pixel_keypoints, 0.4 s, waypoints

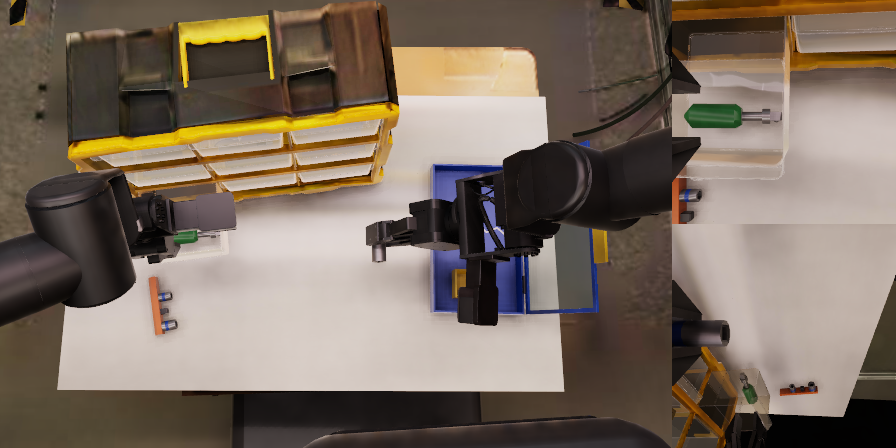R 63 17 814, -71 14 69, -71 -12 -70, 19. L -252 14 885, -1 10 100, 13 99 -10, 33. Camera 975, 0 -18 -98

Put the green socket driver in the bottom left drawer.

R618499500550519492540516508 L307502492335543493331486493
